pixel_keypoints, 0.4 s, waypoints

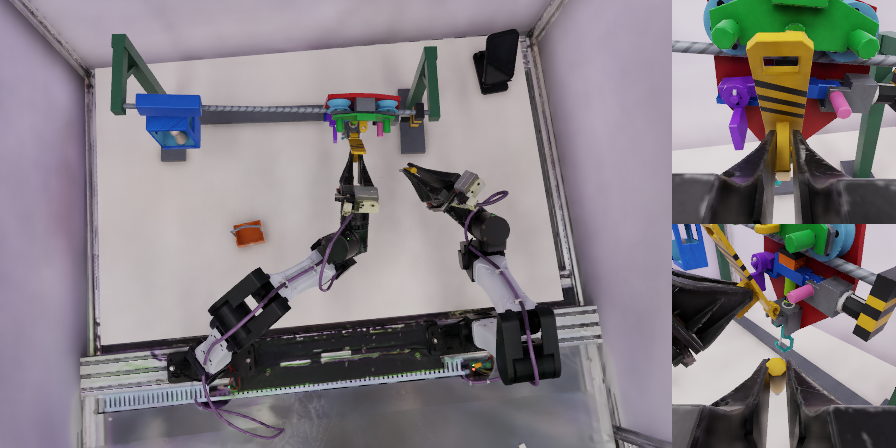R 153 -109 1166, -76 -63 -15, 62 -77 14, 12. L 40 -143 1158, 3 -98 -18, 100 2 6, 10. Camera 1391, 1 -19 -98

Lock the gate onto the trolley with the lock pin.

R617476500572426501577415500 L516481505524393506513394507
